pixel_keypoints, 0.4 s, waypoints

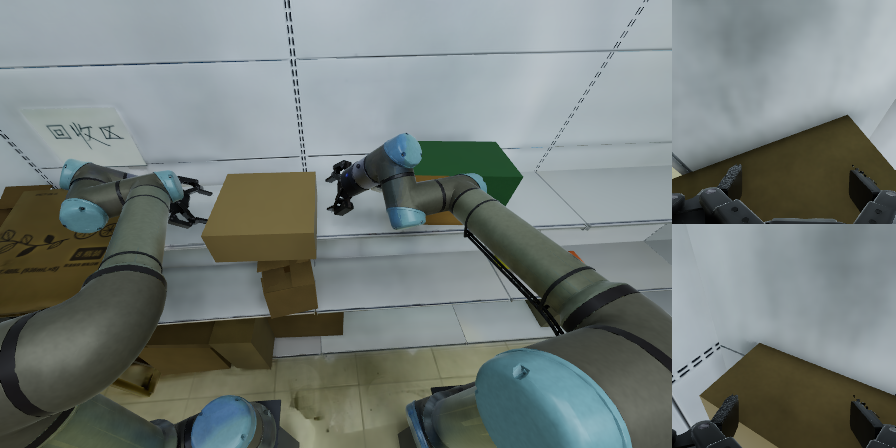R -22 -86 801, -55 22 81, 3 97 -24, 88. L -390 -50 815, 72 20 67, -4 -94 33, 87. Camera 1123, -1 -69 -72

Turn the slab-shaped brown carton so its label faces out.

R518446525491438511492488516 L332463502378454496375498509
